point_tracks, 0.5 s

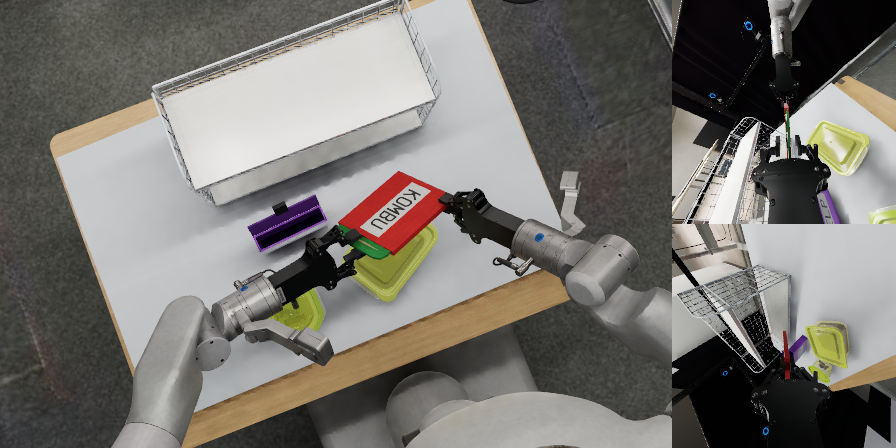R 170 -30 1192, -67 -36 65, 24 72 66, 9. L 25 33 1176, 84 -49 21, 24 71 66, 28. Camera 1378, 0 -8 -100
0: (514.8, 233.6, 1.115)
1: (447.9, 196.8, 1.183)
2: (450.7, 210.8, 1.202)
10: (283.1, 287.6, 1.150)
11: (356.6, 257.2, 1.191)
12: (349.1, 235.0, 1.160)

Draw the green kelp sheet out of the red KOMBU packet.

0: (514.8, 233.6, 1.115)
1: (448.2, 198.6, 1.185)
2: (450.4, 209.1, 1.199)
10: (286.8, 285.2, 1.152)
11: (359.7, 253.7, 1.191)
12: (353.2, 234.1, 1.164)
